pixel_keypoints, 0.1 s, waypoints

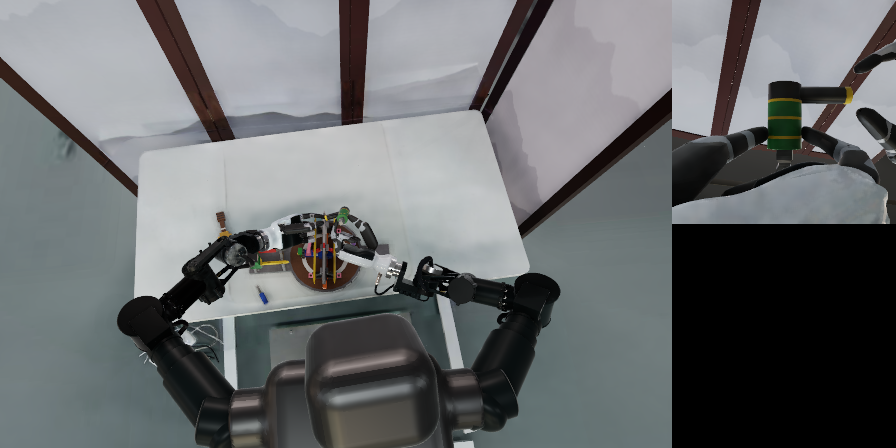R 19 -12 1030, -25 -96 13, -91 28 29, 24, tips -30 131 183, -35 171 192, -34 130 137, -57 133 135, -75 133 133. L -34 -11 1075, 91 -31 -28, 13 -43 89, 28, tips 47 128 182, 54 171 190, 48 129 136, 70 130 131, 89 132 128. Camera 1244, -2 -36 -93

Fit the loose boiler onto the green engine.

R520564502511492506504496499t499498501 L447515499490487501486501495t500501499i500498500r500500500
